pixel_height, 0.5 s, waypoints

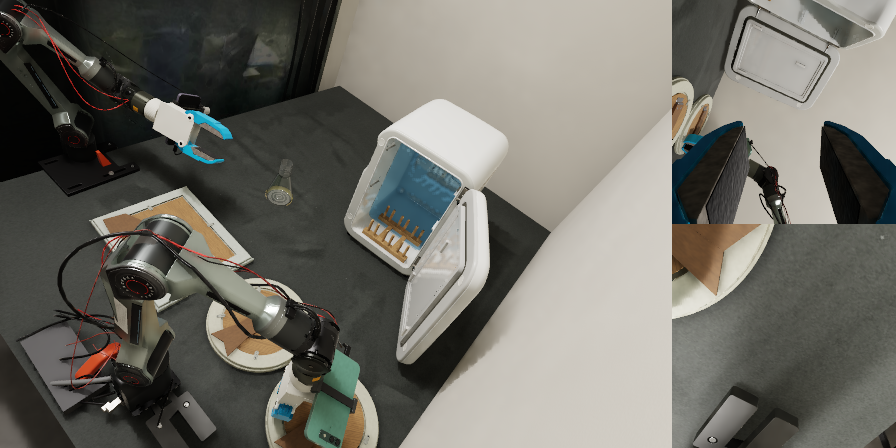R 120 830 307, -5 100 8, -17 7 -98, 25. L -118 636 824, 90 1 -44, 20 -91 37, 49. Camera 863, 19 69 70, 96 -27 0

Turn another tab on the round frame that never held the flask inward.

R287402033500500500499 L221148227500500500501
